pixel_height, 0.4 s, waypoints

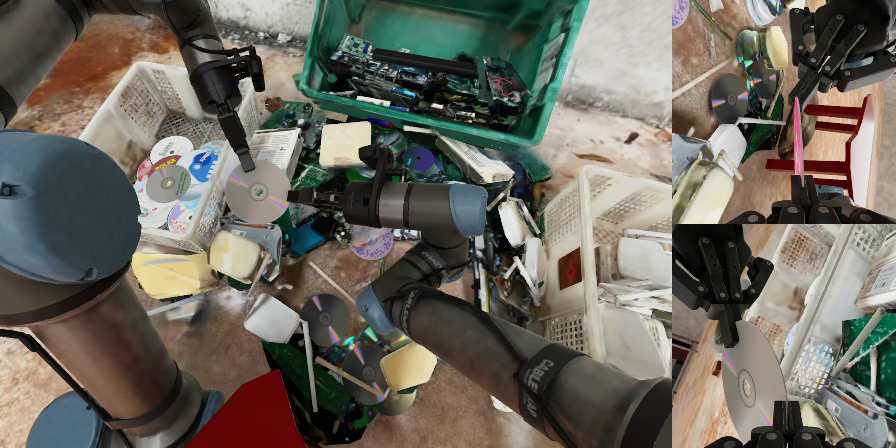R -78 503 297, -89 34 29, 42 85 32, 4. L -163 469 345, 37 46 -81, 17 -89 -43, 2. Camera 773, 0 90 43, 100 0 0

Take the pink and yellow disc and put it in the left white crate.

R295197271500500499516 L248165305500500500498
